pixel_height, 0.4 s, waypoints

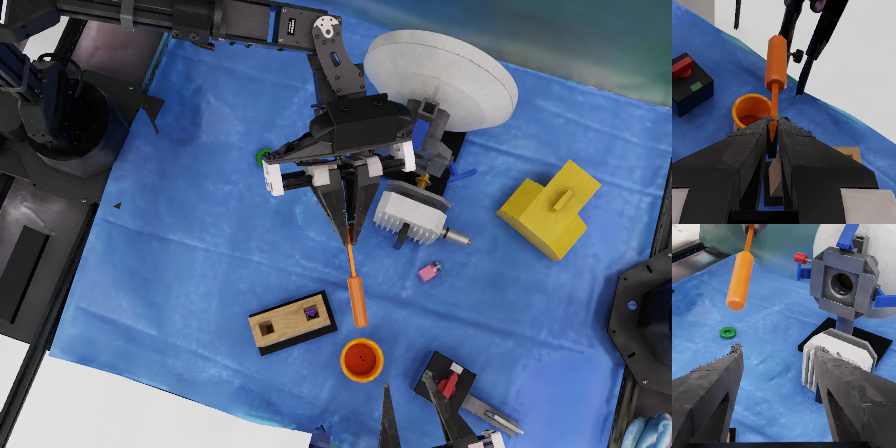R 80 653 -43, -23 8 97, 97 -1 23, 37. L 15 630 119, 13 46 -88, -96 -18 -23, 3. Camera 911, 0 98 20, 100 0 0

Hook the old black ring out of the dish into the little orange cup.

R403357260499501502499 L374228275489500475497
